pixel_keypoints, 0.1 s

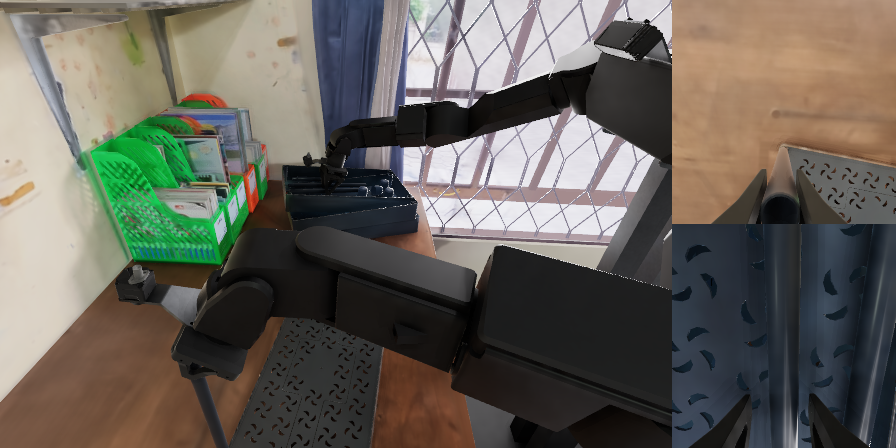R -30 -115 1175, -28 85 45, -30 -52 80, 33. L -163 161 406, -54 70 48, 2 -55 83, 17. Camera 663, 0 -83 -55

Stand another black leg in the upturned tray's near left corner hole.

R501399501494456498489443505 L403622517365700498358723534
